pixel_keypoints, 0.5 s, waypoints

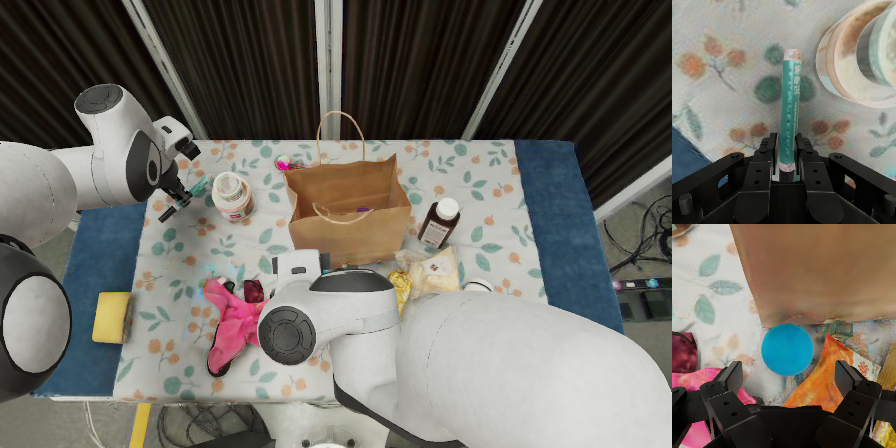R -41 125 810, 5 -1 100, 99 -10 -5, 81. L -341 -58 921, 2 39 92, 77 58 -27, 15. Camera 884, -2 -39 -92

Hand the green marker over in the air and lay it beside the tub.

R475604576457593565506586565 L333429542356472539350465534
